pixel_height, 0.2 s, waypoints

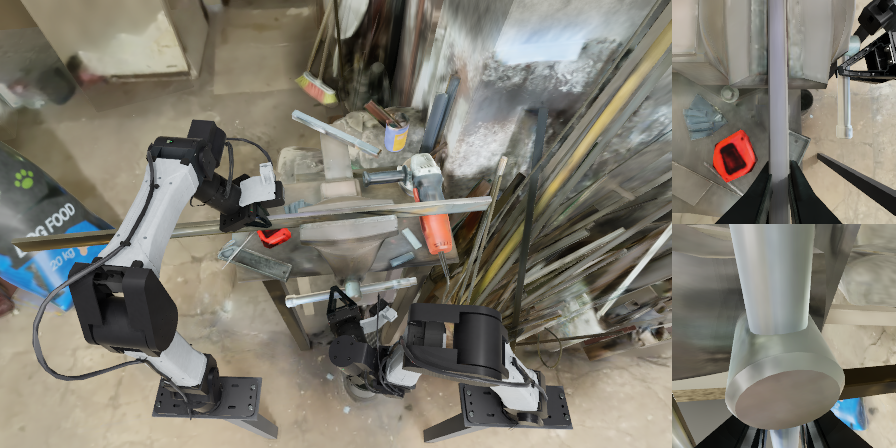R -4 851 332, -28 17 95, 16 98 -13, 23. L -147 692 427, 55 84 5, 10 -1 -99, 10. Camera 892, -1 86 52, 100 1 0

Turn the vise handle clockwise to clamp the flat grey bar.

R336290067497502532477 L265220200500500500490
